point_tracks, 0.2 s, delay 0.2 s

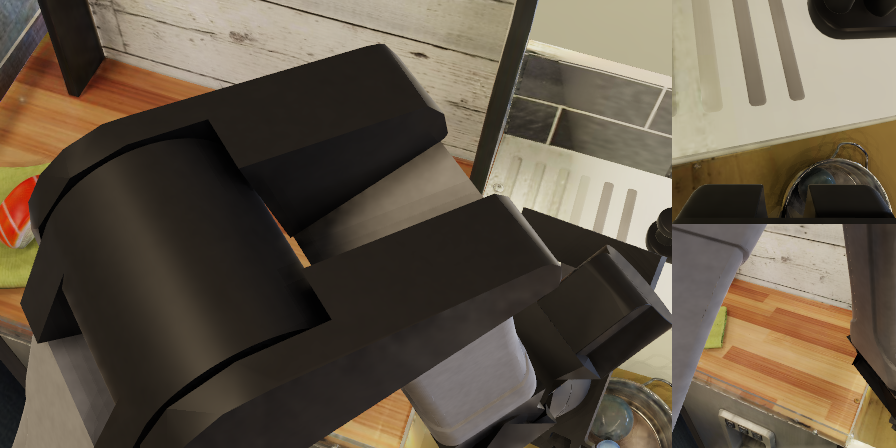R 166 145 699, 45 6 89, 83 34 -44, 4. Camera 596, 0 -50 -86
0: (511.9, 439.2, 0.592)
1: (541.9, 409.7, 0.704)
2: (571.7, 423.3, 0.694)

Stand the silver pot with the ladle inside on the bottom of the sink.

0: (513.1, 438.2, 0.592)
1: (532.1, 403.7, 0.708)
2: (584.3, 427.5, 0.690)
